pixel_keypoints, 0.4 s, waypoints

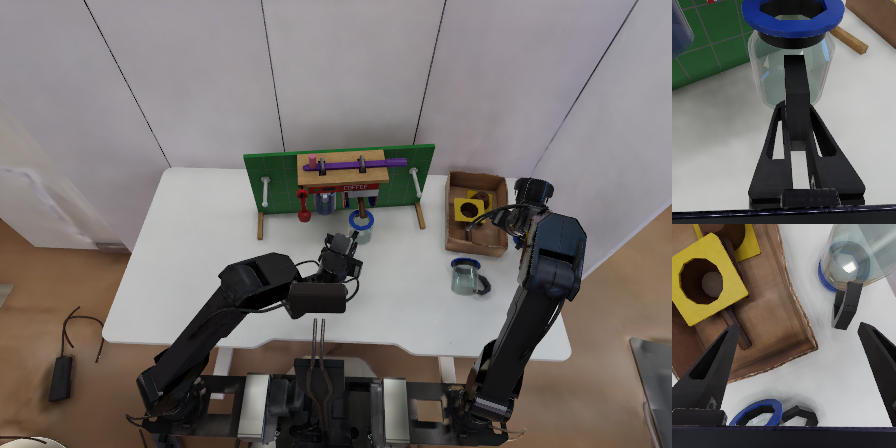R 464 7 1047, 26 5 96, 84 47 -26, 93. L 42 57 1045, 41 -55 72, 90 35 -25, 13. Camera 992, 0 -57 -82

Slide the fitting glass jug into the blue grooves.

R705483516679479517720517501 L497576500519535502512530499
